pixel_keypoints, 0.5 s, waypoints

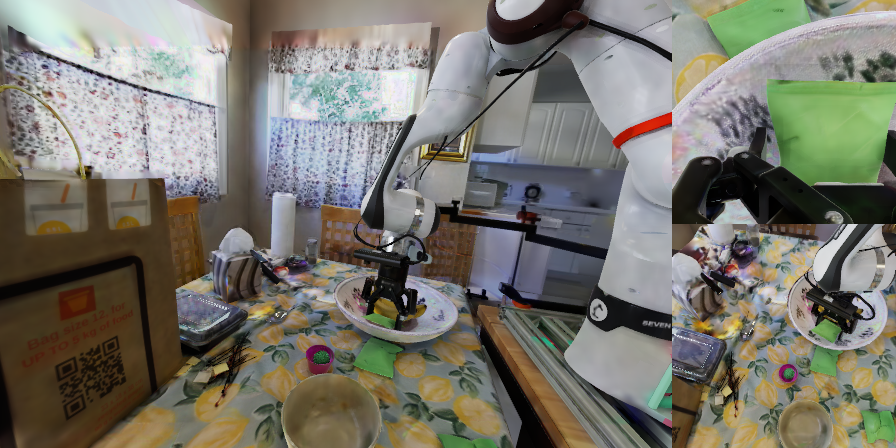R 118 252 682, -22 97 -11, -71 -8 70, 84. Camera 414, 8 -98 -20

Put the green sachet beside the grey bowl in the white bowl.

R556578500565660496529637504
